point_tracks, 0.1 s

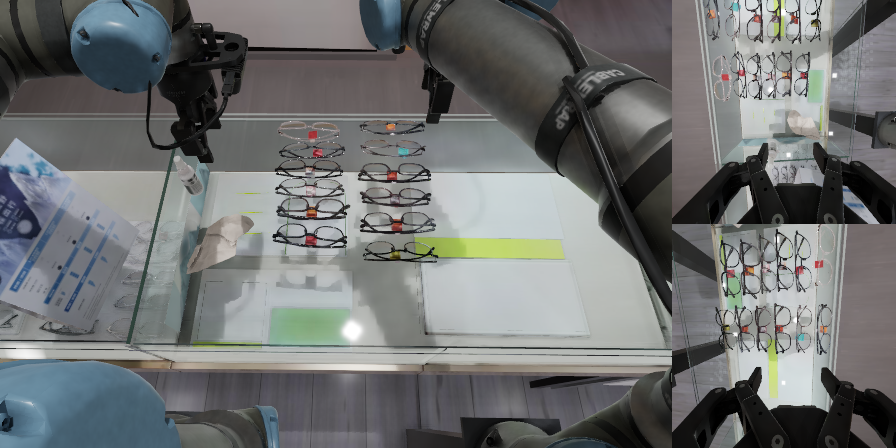R 171 -218 739, 1 54 84, 3 -84 54, 87. L -205 -134 656, 3 52 85, -1 85 -52, 69. Camera 747, -1 -44 -90
0: (443.7, 45.7, 0.637)
1: (432.4, 126.0, 0.710)
2: (426.6, 86.0, 0.767)
10: (184.7, 81.5, 0.554)
11: (205.5, 163.2, 0.633)
12: (215.1, 122.2, 0.680)

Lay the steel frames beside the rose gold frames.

done
